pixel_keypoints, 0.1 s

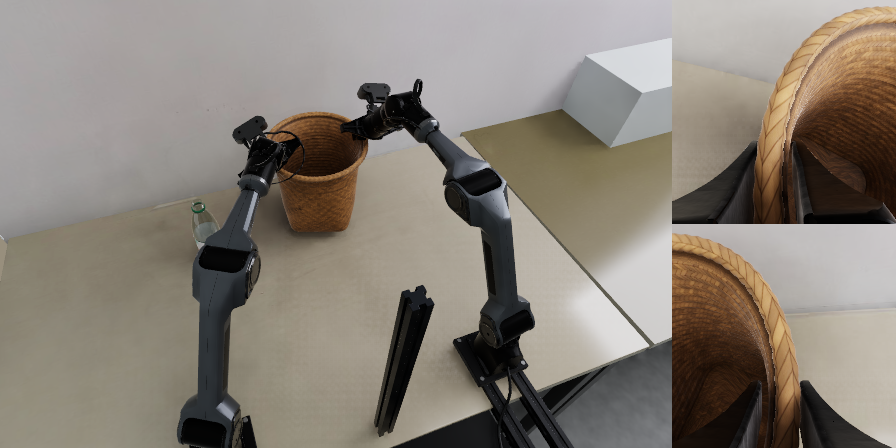R 63 -234 1143, -38 9 92, 92 -11 39, 20. L -161 -157 1080, -12 -9 99, 84 -54 5, 18. Camera 948, 1 -67 -75

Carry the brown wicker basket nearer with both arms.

R545347491518368494529368491 L433402488440401489430412489
